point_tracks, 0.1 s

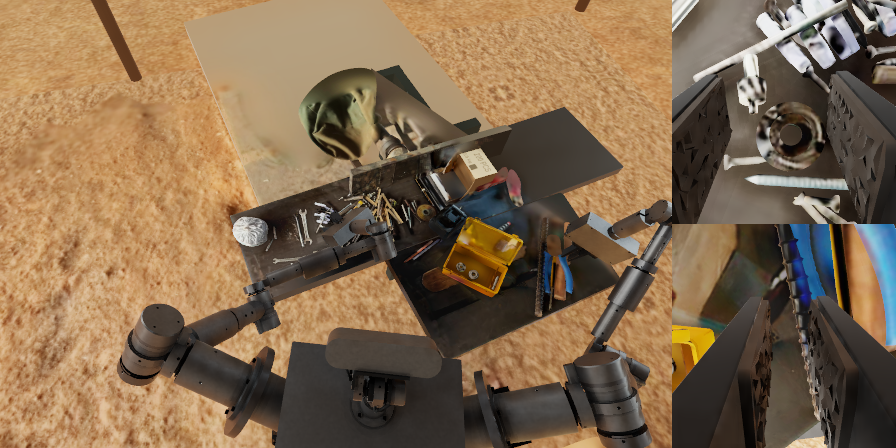R 672 88 1238, -22 40 89, 83 55 -4, 13. L -17 9 1424, -45 0 90, 73 -58 37, 37. Camera 1240, 0 -53 -85
0: (601.1, 239.3, 1.131)
1: (564.1, 251.3, 1.239)
2: (573.8, 257.6, 1.237)
10: (347.8, 226.9, 1.316)
11: (337.0, 221.9, 1.434)
12: (324.5, 231.9, 1.413)

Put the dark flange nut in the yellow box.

0: (602.0, 239.0, 1.130)
1: (565.1, 251.0, 1.238)
2: (574.6, 257.2, 1.236)
10: (348.5, 227.3, 1.319)
11: (337.8, 221.8, 1.436)
12: (325.3, 231.8, 1.416)
